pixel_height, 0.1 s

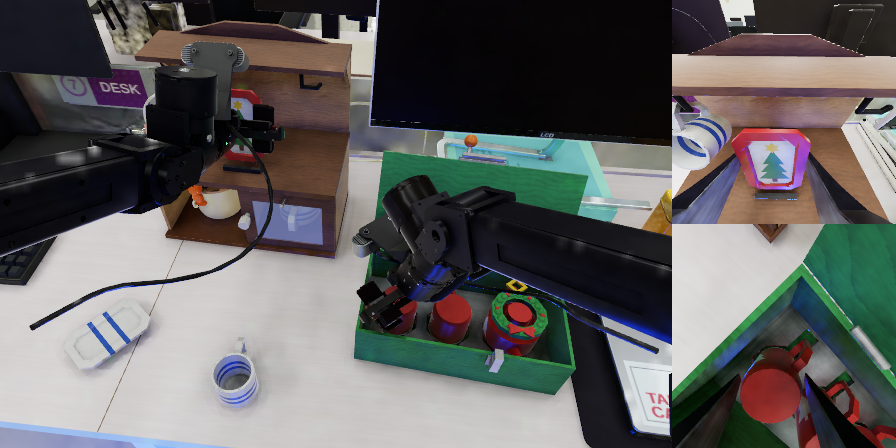R 89 557 373, -18 95 25, 81 0 59, 64. L -142 379 574, 15 35 93, 99 0 -15, 70. Camera 607, 0 72 69, 100 0 0

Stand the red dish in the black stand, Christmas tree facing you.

R398304050500500500501 L240123219500501500489
